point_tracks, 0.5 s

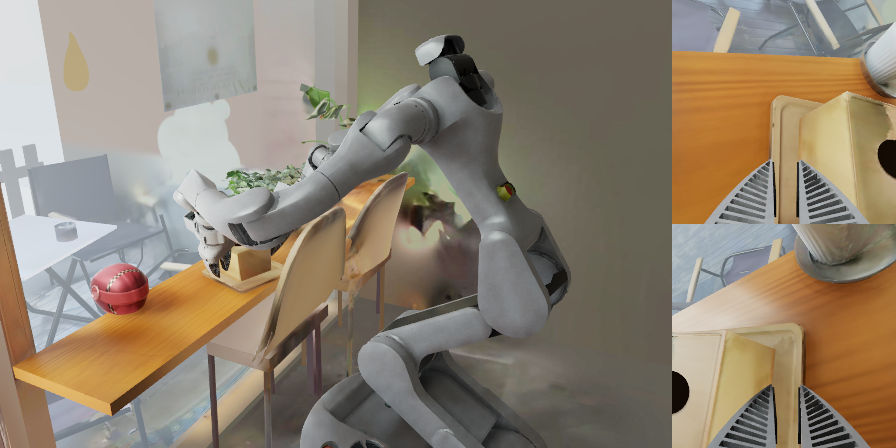R -211 81 1761, -51 83 22, 58 15 80, 23. L -332 133 1620, -6 59 81, 61 -62 50, 22. Base. Camera 728, 0 -94 -34
0: (287.7, 218.2, 1.734)
1: (264.0, 249.2, 1.744)
2: (273.3, 250.7, 1.778)
10: (216.3, 247.0, 1.523)
11: (225.9, 265.3, 1.630)
12: (215.6, 274.8, 1.610)
base: (0.000, 0.000, 0.000)

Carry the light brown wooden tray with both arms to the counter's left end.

0: (288.2, 218.5, 1.731)
1: (264.2, 249.4, 1.741)
2: (273.9, 251.1, 1.776)
10: (214.6, 245.9, 1.526)
11: (225.0, 263.6, 1.635)
12: (214.2, 273.6, 1.614)
